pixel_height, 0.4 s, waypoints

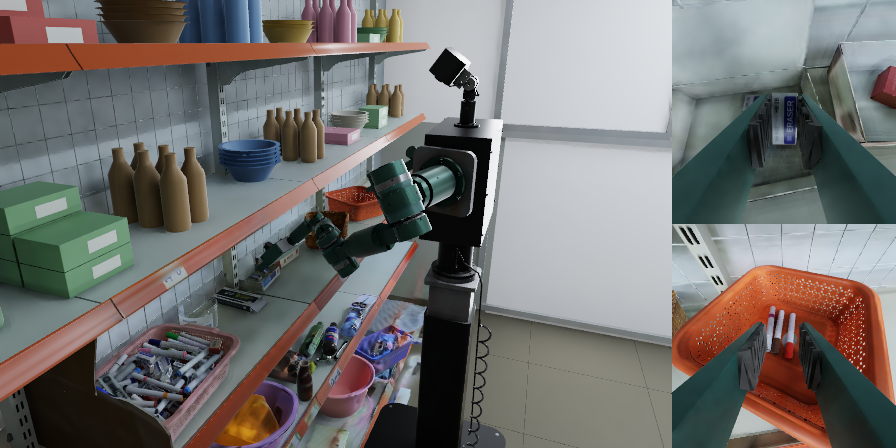R 160 646 2246, -72 58 39, 48 1 88, 28. L -255 741 1593, -64 70 30, 46 3 89, 20. Camera 779, 0 34 94, 100 0 0

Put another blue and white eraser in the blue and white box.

R370189133500500500501 L263267036500500500515
